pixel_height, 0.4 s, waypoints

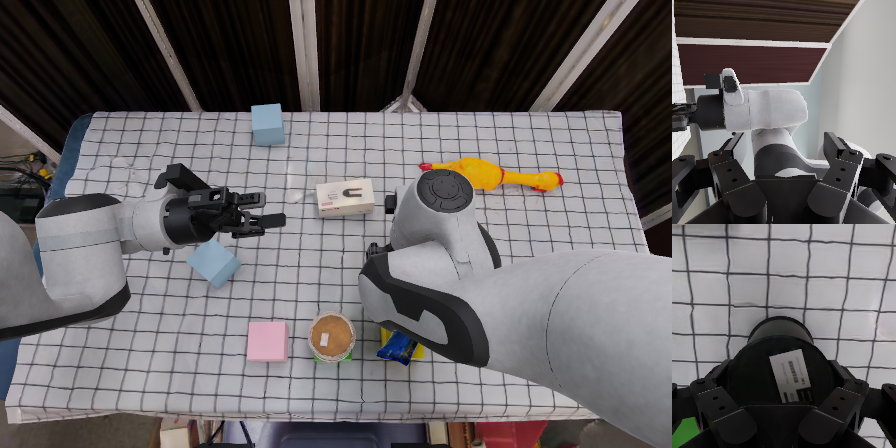R 138 757 218, 0 100 0, 100 0 1, 81. L -94 537 236, 97 -26 1, -26 -97 0, 69. Camera 838, 1 93 37, 100 -1 0

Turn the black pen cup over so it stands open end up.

R399236229500500537460 L269211302500500500501
